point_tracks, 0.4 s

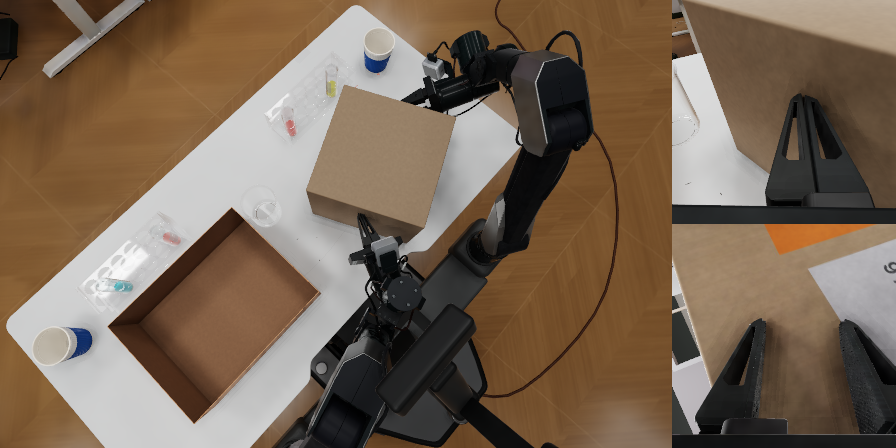R 144 -242 806, -91 27 33, 40 30 87, 44. L 52 -9 744, -35 -90 26, 94 -33 13, 0. Camera 878, 0 -21 -98
0: (457.5, 91.9, 0.767)
1: (398.1, 104.7, 0.778)
2: (405.3, 121.1, 0.834)
10: (384.9, 275.1, 0.712)
11: (366.5, 217.7, 0.745)
12: (357.3, 220.9, 0.742)

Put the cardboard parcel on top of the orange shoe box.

0: (459.3, 86.9, 0.744)
1: (398.6, 101.0, 0.750)
2: (405.2, 118.4, 0.806)
10: (387.7, 273.6, 0.686)
11: (371.4, 212.7, 0.714)
12: (361.6, 215.8, 0.712)
